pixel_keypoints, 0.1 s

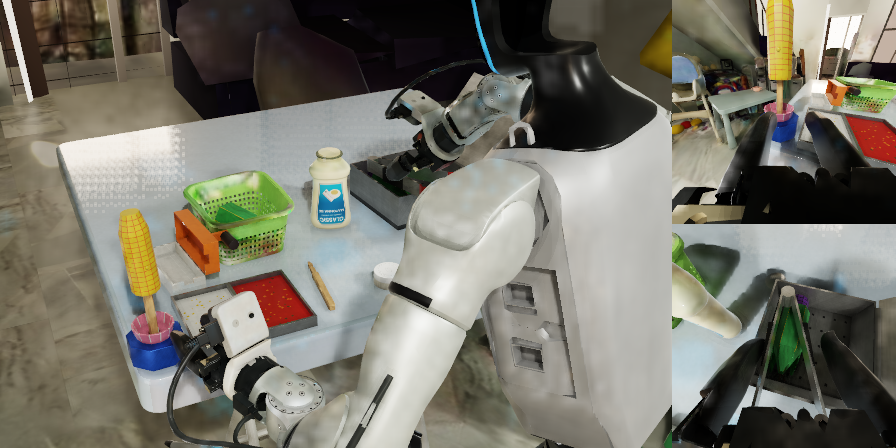R 110 -81 1183, -46 39 80, 74 -33 59, 69. L -158 117 849, -69 -37 62, 72 -34 60, 29. Camera 571, 0 -87 -48

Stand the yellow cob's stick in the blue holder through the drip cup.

R615366500549436499591409501 L443702511399612518358638518
